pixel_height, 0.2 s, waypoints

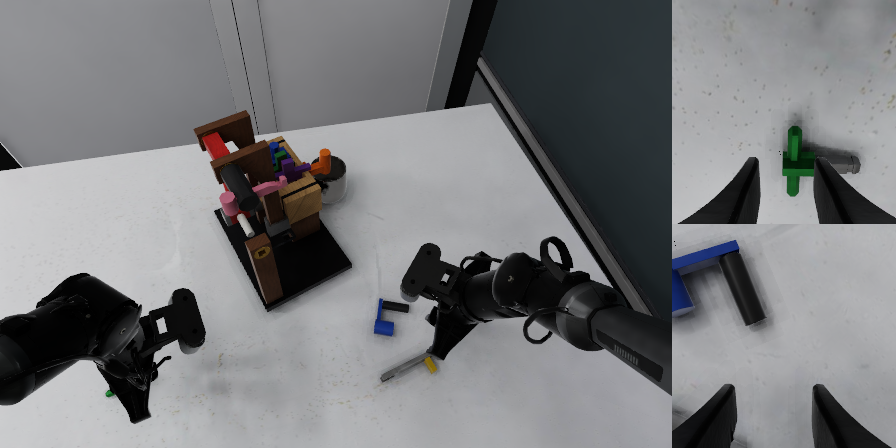R 160 591 262, -18 93 31, 53 -18 83, 36. L -276 583 171, -20 98 6, 41 14 -90, 29. Camera 646, 0 81 58, 100 0 0

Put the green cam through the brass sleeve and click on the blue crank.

R428314059487481512499 L138372059498501501501
